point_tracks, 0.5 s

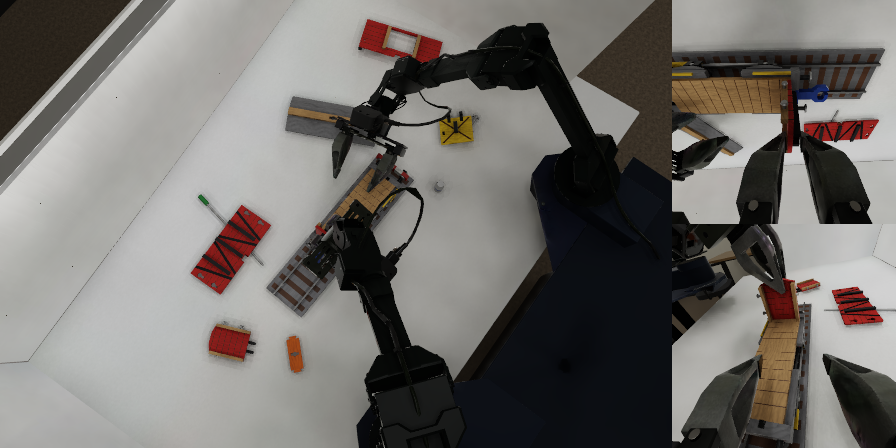R 36 -91 1233, -41 90 12, -86 -43 28, 69. L -22 21 1166, -27 -1 96, -64 75 -17, 14. Camera 1280, 0 -21 -98
0: (378.9, 123.9, 1.219)
1: (373.3, 187.9, 1.221)
2: (335.1, 170.1, 1.245)
10: (341.7, 237.2, 1.050)
11: (318.7, 241.8, 1.163)
12: (330.0, 228.4, 1.169)

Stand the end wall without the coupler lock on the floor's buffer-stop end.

0: (378.9, 123.9, 1.219)
1: (373.4, 187.9, 1.221)
2: (335.1, 170.1, 1.245)
10: (341.1, 237.3, 1.051)
11: (316.9, 243.9, 1.163)
12: (330.7, 227.6, 1.170)
